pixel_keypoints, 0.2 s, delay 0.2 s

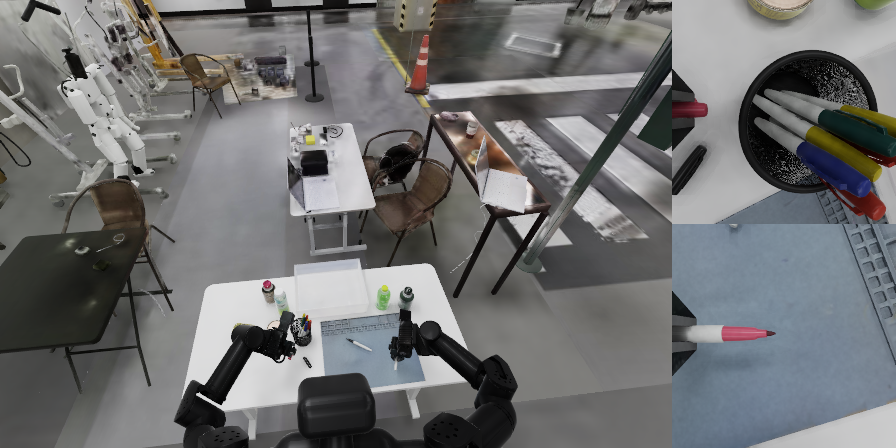R 250 546 1269, -4 69 72, 98 18 -12, 11. L -185 528 1285, 21 50 84, 94 12 -31, 12. Camera 1349, -2 -70 -71

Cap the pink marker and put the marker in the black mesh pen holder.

R570678445552688450555689457 L440675437460674444456672444
